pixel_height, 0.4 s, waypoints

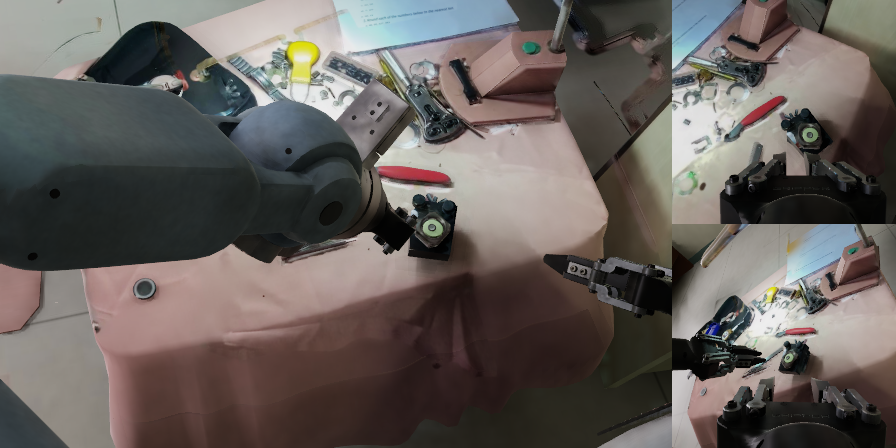R 242 695 344, -55 62 56, 81 56 18, 40. L 101 770 424, 36 86 36, 72 -1 -70, 20. Camera 847, 5 88 48, 100 -5 0

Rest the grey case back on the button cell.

R569263152500500500499 L236252066502499498516
